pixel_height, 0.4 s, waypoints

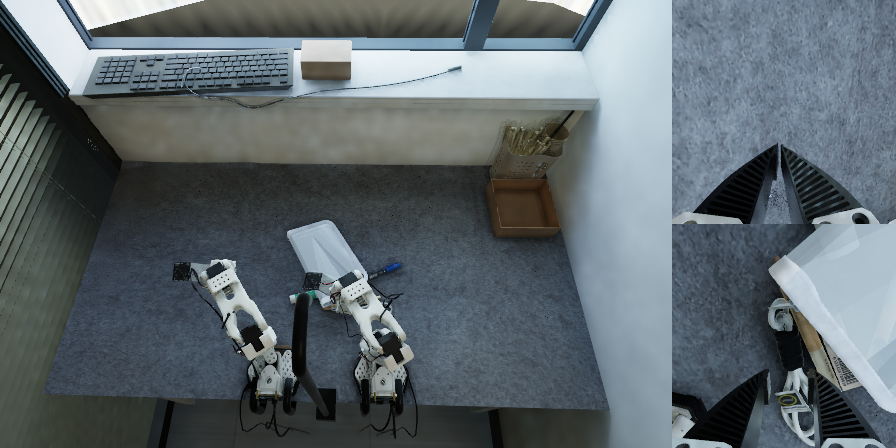R 15 871 279, 1 100 1, 18 -2 98, 18. L -257 841 331, -15 95 27, 3 -27 96, 0. Camera 927, -2 88 48, 100 2 0

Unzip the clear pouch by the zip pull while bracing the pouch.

R349303040500492500499 L227276087
